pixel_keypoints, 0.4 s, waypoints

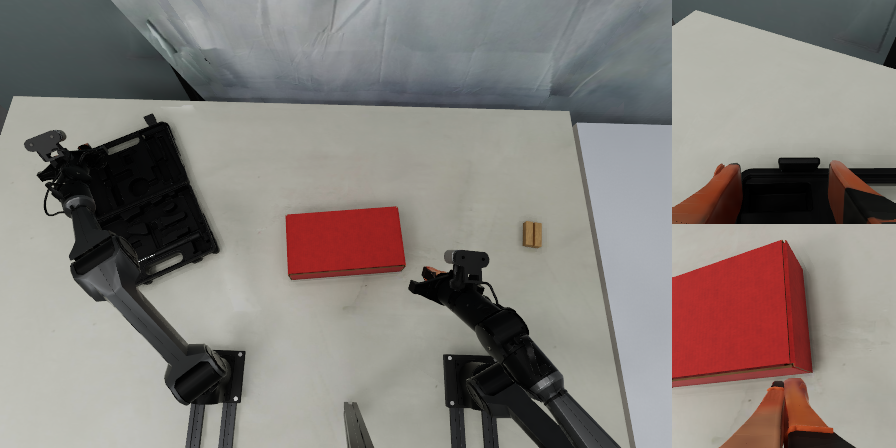R 195 103 814, -33 -30 90, 92 11 37, 0. L -667 -185 997, -37 -51 78, 89 -43 14, 50. Camera 971, 0 -31 -95

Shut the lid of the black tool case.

R627614500588573500596573500 L242415536261383534238396536
